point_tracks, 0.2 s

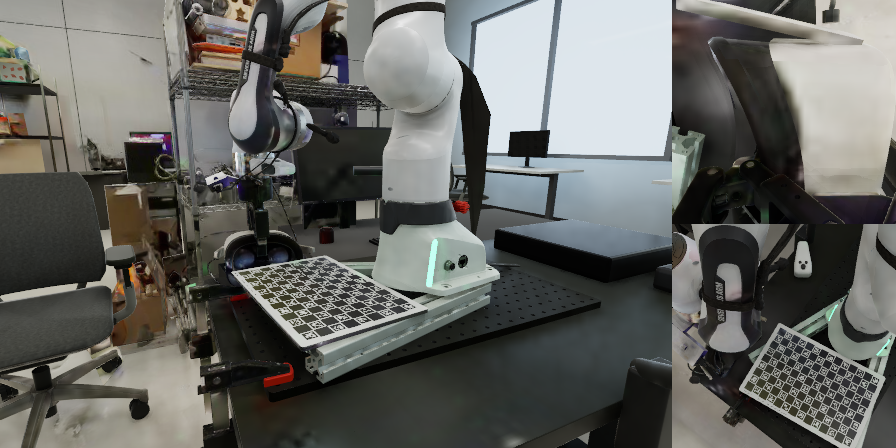R -176 59 831, 0 98 21, -36 -19 91, 82. Camera 273, 0 -98 -21
0: (255.8, 197.5, 0.806)
1: (262.3, 256.1, 0.785)
2: (255.0, 244.4, 0.878)

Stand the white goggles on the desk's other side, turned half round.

0: (251.2, 167.6, 0.780)
1: (256.9, 225.8, 0.773)
2: (251.3, 219.8, 0.836)
